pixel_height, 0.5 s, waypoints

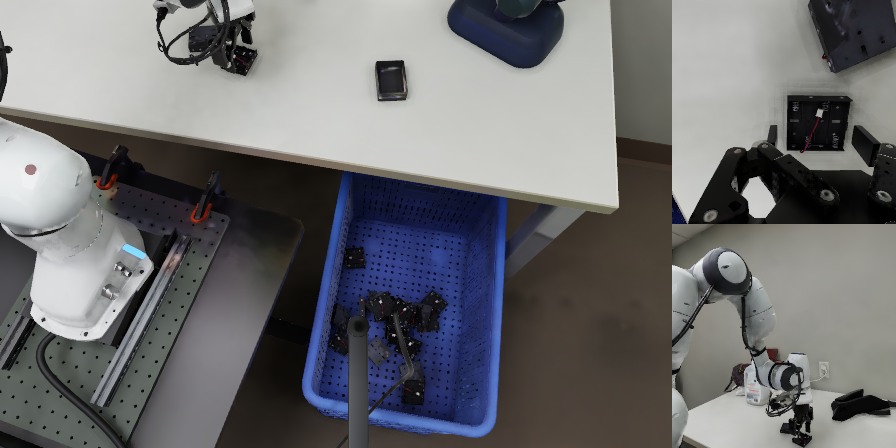R -203 808 718, 0 100 -2, 35 2 94, 79. Camera 831, 0 92 39, 100 0 0

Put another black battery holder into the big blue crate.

R241060008502501500499
